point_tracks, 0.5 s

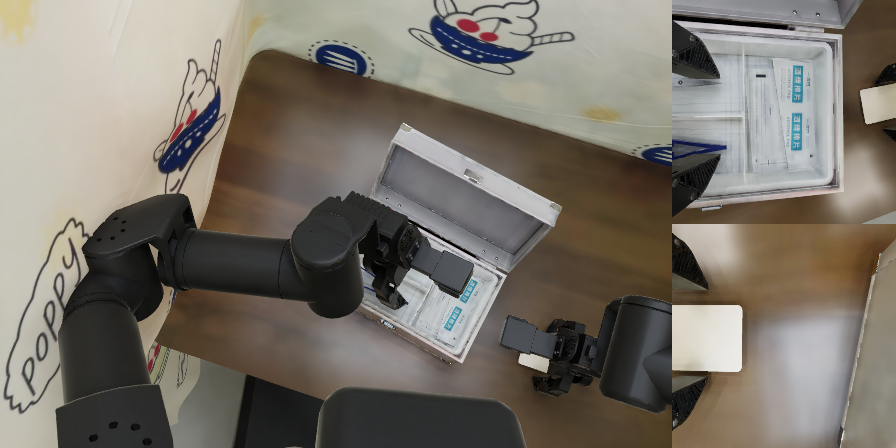R 363 224 1068, 1 22 98, 33 -92 20, 76. L 120 90 999, 30 37 88, -50 85 -19, 71. Camera 1103, 0 -22 -98
0: (571.9, 353.2, 0.951)
1: (539.1, 381.2, 1.059)
2: (553.5, 327.5, 1.078)
10: (394.2, 255.6, 0.894)
11: (396.8, 304.4, 0.990)
12: (423.4, 255.8, 1.008)

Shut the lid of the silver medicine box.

0: (574.7, 353.9, 0.940)
1: (541.2, 382.6, 1.048)
2: (556.0, 327.6, 1.068)
10: (394.8, 250.6, 0.870)
11: (397.0, 302.0, 0.967)
12: (425.2, 250.4, 0.984)
